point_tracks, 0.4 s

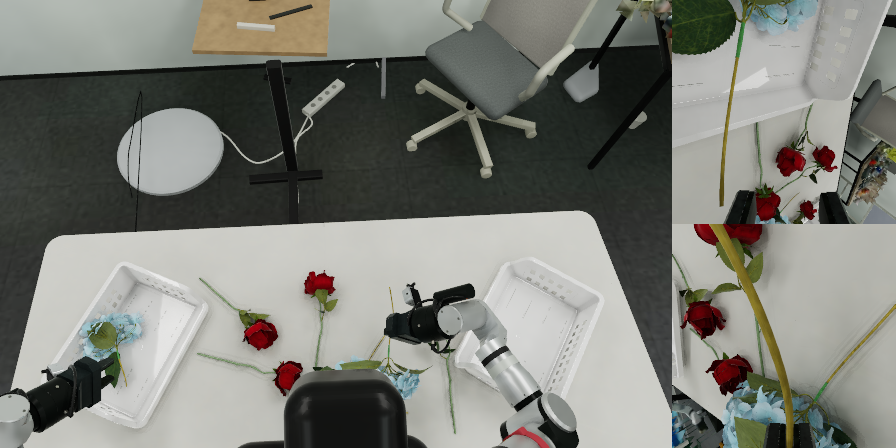R 141 285 1262, -62 31 72, 78 33 53, 2. L -549 355 1161, 40 -20 89, 11 -96 -26, 36. Camera 1417, 0 -46 -89
0: (424.7, 325.8, 1.176)
1: (387.1, 332.1, 1.256)
2: (393.1, 333.9, 1.268)
10: (62.2, 397.6, 1.054)
11: (107.5, 361.5, 1.153)
12: (107.8, 381.7, 1.168)

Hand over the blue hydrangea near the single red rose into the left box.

0: (426.2, 323.4, 1.161)
1: (388.3, 330.0, 1.242)
2: (393.9, 331.6, 1.253)
10: (62.3, 397.6, 1.054)
11: (107.6, 361.3, 1.153)
12: (107.9, 381.8, 1.168)
